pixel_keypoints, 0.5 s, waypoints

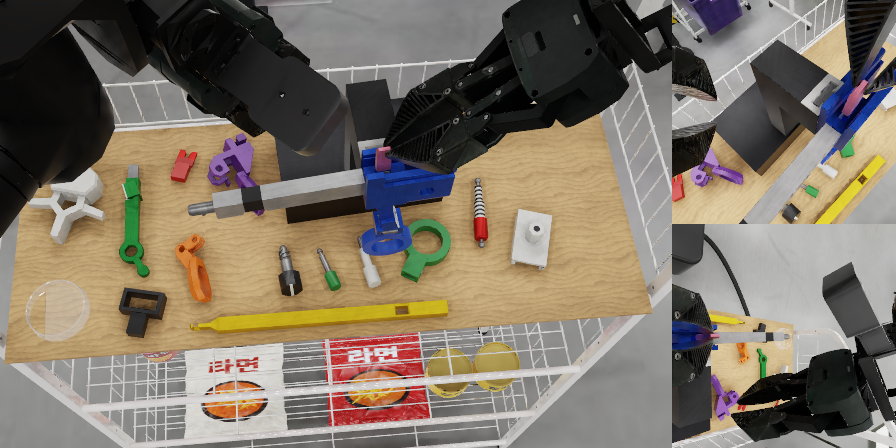R 51 -61 611, -76 41 51, -16 -87 46, 5. L -49 -113 704, 28 10 96, -59 80 8, 20. Camera 774, 0 -43 -90

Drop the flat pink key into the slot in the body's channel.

R699273509567403510563372506 L393254500433344500462284500
